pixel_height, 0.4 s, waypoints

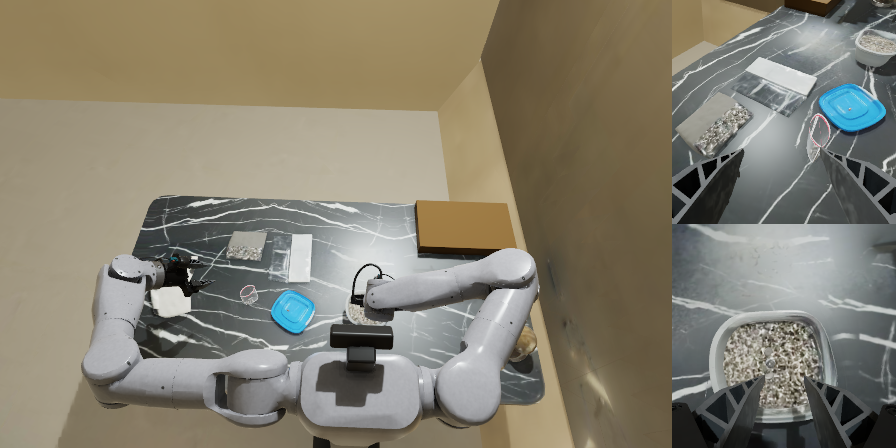R 115 1186 469, 3 95 32, 99 1 -13, 29. L -392 1122 538, 65 67 37, 49 0 -87, 58. Camera 1305, 0 84 54, 100 0 0

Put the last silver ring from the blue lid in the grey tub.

R397296162520490500501 L208275183500500500501
